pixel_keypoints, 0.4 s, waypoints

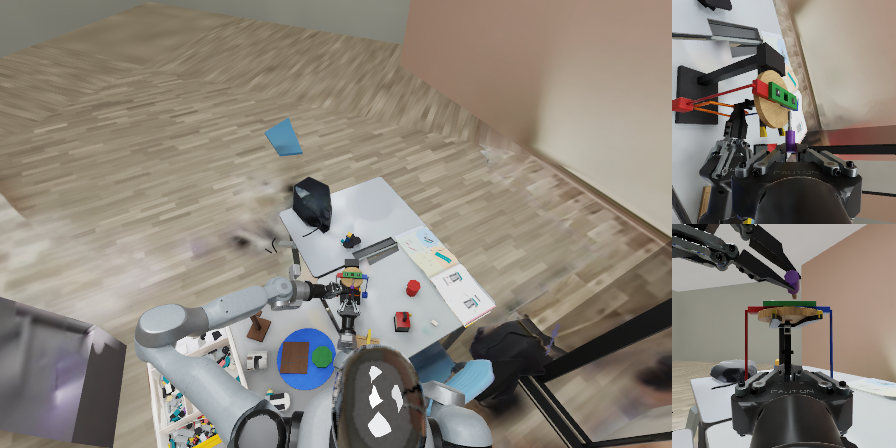R 60 267 1281, 9 -85 53, 100 8 -5, 10. L 55 252 1160, 84 11 53, 51 -51 -69, 13. Camera 1292, 1 -64 -77

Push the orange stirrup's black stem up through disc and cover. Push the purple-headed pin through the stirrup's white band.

R513636494513593494517593494 L487600500516598504513601496
